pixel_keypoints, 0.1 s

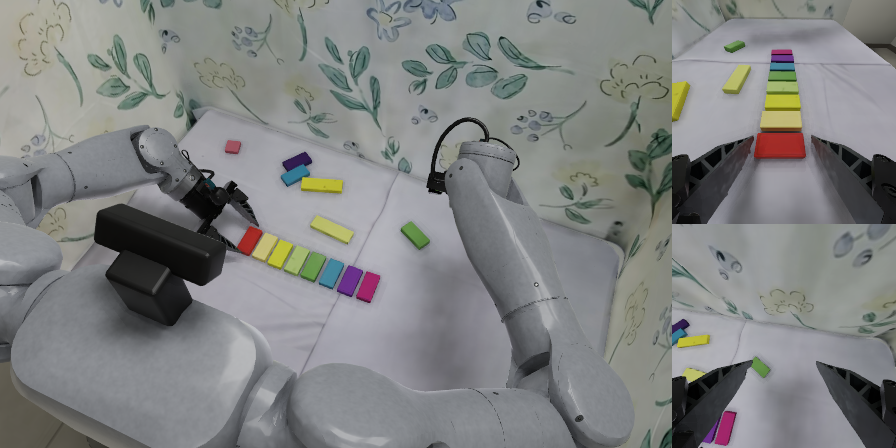R 234 -55 1041, 15 3 99, 96 21 -15, 78. L -187 27 1187, 67 62 41, -40 76 -51, 70. Camera 1032, 0 -55 -84

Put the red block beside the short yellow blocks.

L363449476396534476419479480
